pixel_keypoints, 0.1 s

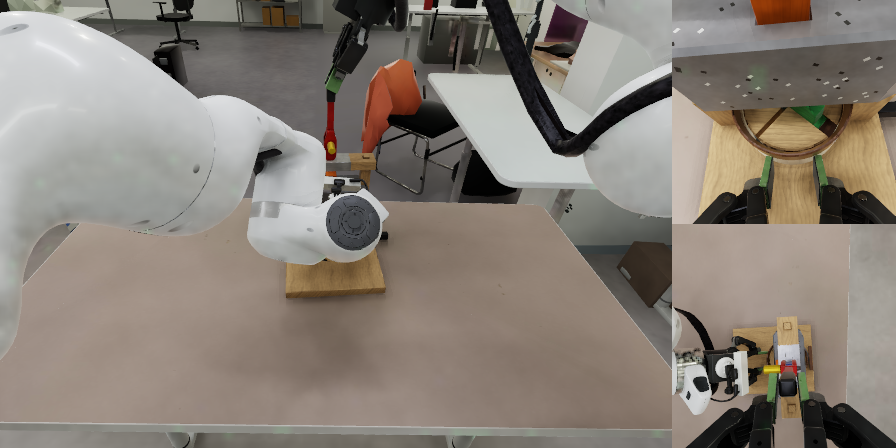R -5 -251 649, -44 74 51, -8 -60 80, 17. L -9 46 784, -9 14 99, 100 -4 9, 40. Camera 563, 3 -79 -61

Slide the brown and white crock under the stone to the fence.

R530184500498291510497286490 L501521509512529508481531508
